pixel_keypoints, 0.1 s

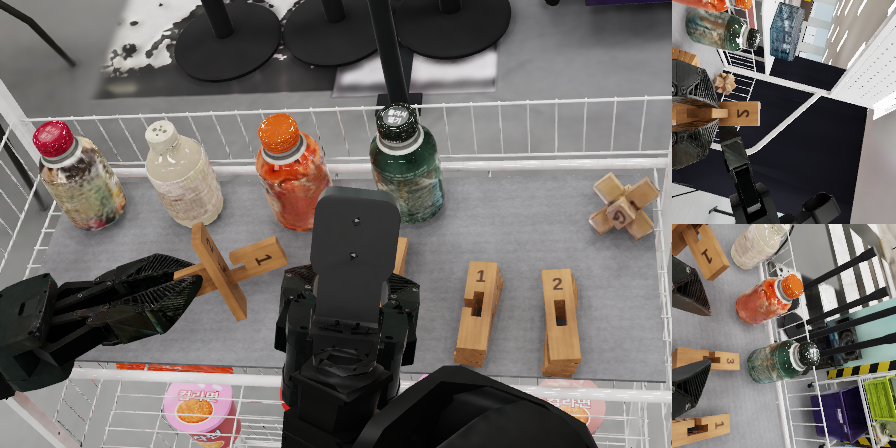R 13 43 724, 6 -31 95, 99 11 -2, 41. L -121 47 730, 94 -31 -12, 9 60 -80, 8. Camera 733, -19 -58 -79

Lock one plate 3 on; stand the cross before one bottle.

R490670524481569524560582510 L212644496349599509348572498
